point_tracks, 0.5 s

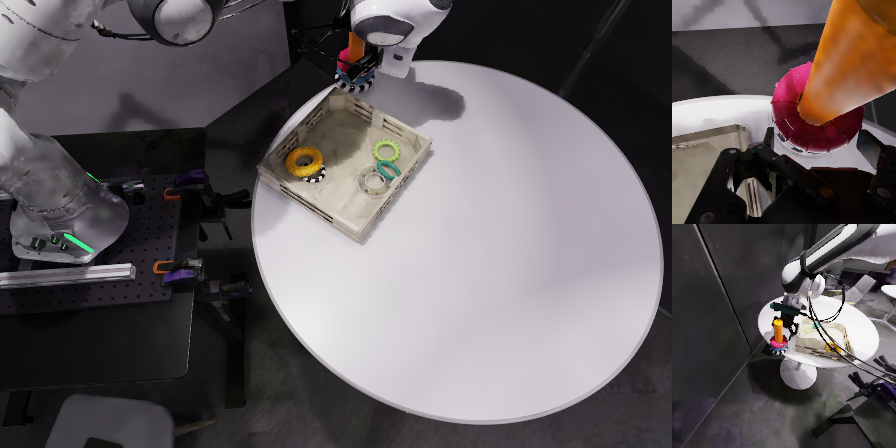R 69 -389 1054, -33 5 94, 75 -59 30, 88. Camera 826, 0 -45 -89
0: (384.1, 48.9, 0.941)
1: (347.4, 80.6, 1.038)
2: (378.8, 60.2, 1.070)

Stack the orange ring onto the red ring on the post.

0: (389.2, 61.8, 0.900)
1: (350.9, 94.4, 0.997)
2: (383.1, 72.0, 1.029)
